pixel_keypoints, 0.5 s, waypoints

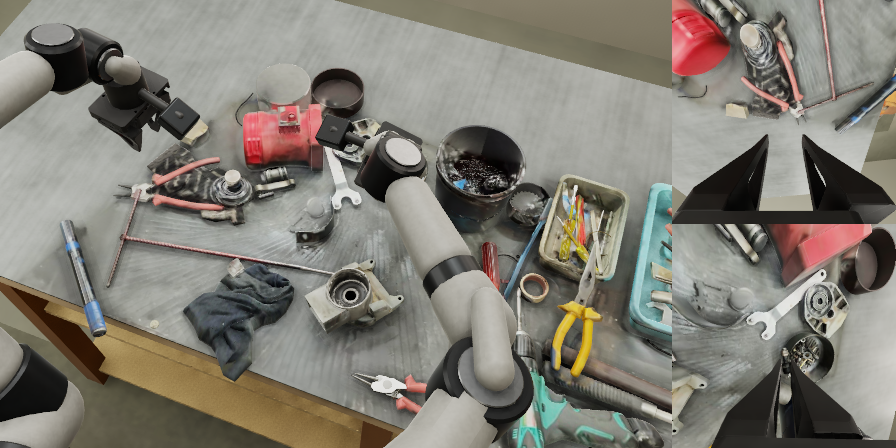R 65 -75 1059, -12 18 98, 43 -88 22, 11. L -289 -134 1025, 0 52 85, -51 74 -45, 41. Camera 947, 0 -51 -86

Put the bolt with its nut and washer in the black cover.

R558392531551419533557402527 L289285500296390499323346501
